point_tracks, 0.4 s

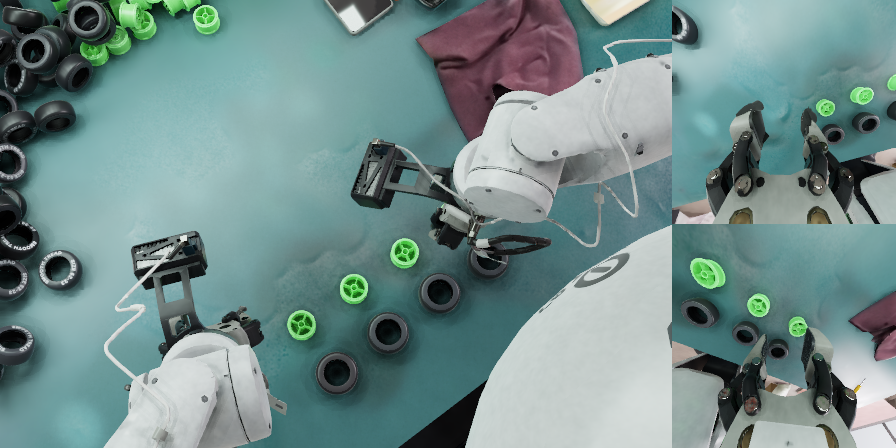R 129 -10 924, -16 20 97, 33 -91 24, 48. L -135 113 862, -11 -14 98, 96 -26 7, 47. Camera 961, 0 -28 -96
0: (477.5, 191.2, 0.808)
1: (435.6, 241.5, 0.916)
2: (452.2, 189.7, 0.932)
10: (210.0, 359.0, 0.744)
11: (244.3, 317.3, 0.864)
12: (185.5, 333.8, 0.859)

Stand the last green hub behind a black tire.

0: (540.1, 136.1, 0.801)
1: (490.4, 191.9, 0.910)
2: (506.5, 140.4, 0.925)
10: (210.3, 359.0, 0.744)
11: (244.9, 317.1, 0.864)
12: (185.2, 333.9, 0.859)
